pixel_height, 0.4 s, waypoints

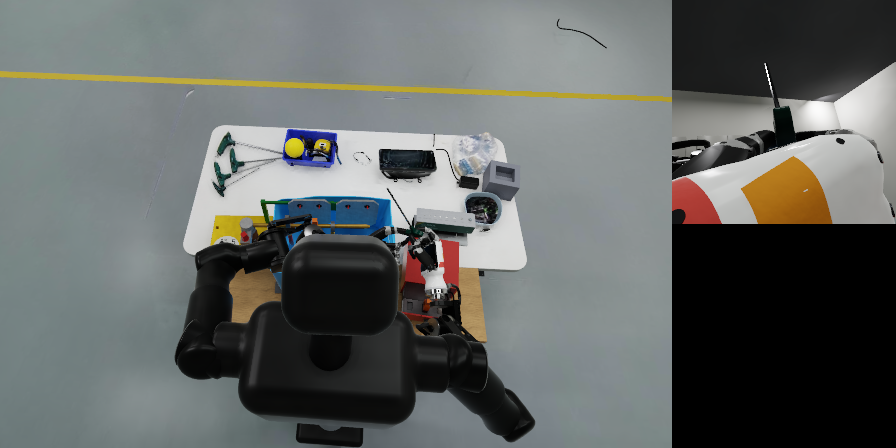R 213 931 512, -54 -73 43, 48 15 86, 14, tips -40 131 183, -44 170 202, -47 126 145, -65 132 133, -87 137 128. L 199 948 514, 83 -39 39, 47 88 -10, 32, tips 36 104 197, 39 171 208, 41 119 149, 61 124 139, 84 127 136. Camera 1284, 1 87 50, 100 -2 0

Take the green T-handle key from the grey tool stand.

R413232353500500500486t500499501i500500500l500500500 L408233340501499500483t500505500i500494500
